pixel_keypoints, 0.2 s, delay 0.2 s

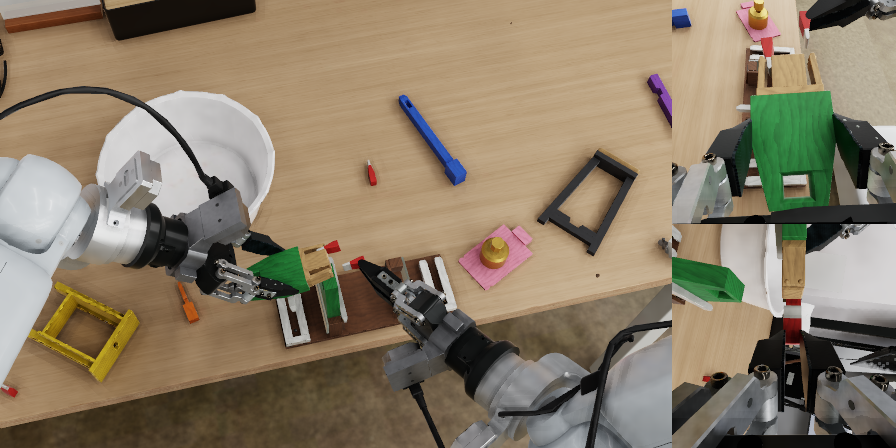R 34 50 922, -67 -53 52, -20 -55 -81, 11. L -57 54 937, 76 24 60, 23 78 -59, 52. Camera 1010, 0 -45 -89

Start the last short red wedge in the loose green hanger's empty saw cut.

R601662500523574496521561506 L359537500453588513448555487
